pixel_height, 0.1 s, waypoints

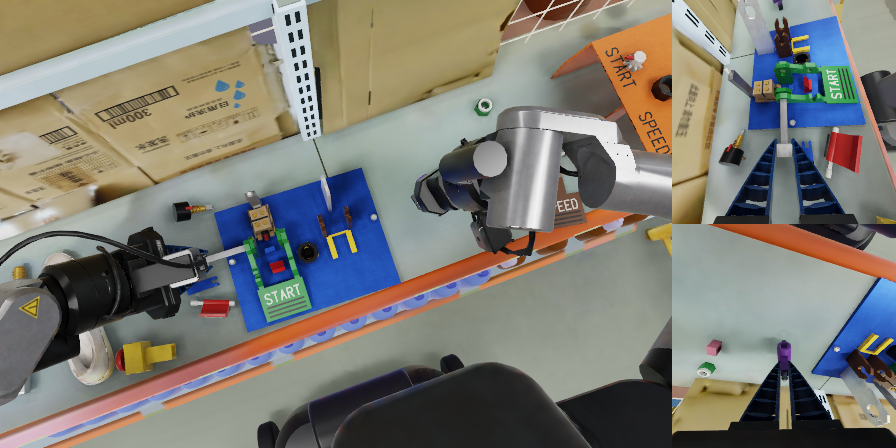R 144 788 217, -15 97 21, -83 -1 -56, 10. L -202 800 94, 57 76 32, 30 17 -94, 20. Camera 846, 0 98 19, 100 0 0

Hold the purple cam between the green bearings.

R432180067499500500490 L201262046500500500480
